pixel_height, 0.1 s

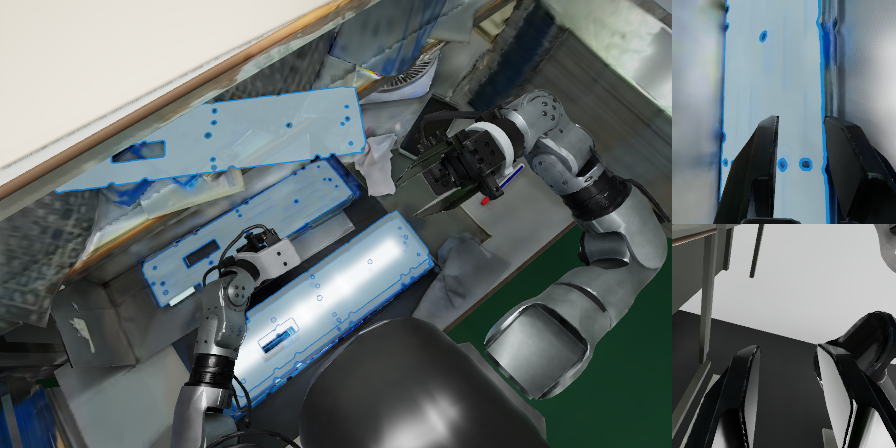R 80 348 151, -82 -8 -57, 54 25 -80, 31. L -120 677 204, 27 65 71, 43 58 -69, 26. Camera 718, 0 94 33, 100 0 0

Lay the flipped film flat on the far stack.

R415196370500500500501 L275246040495499496501
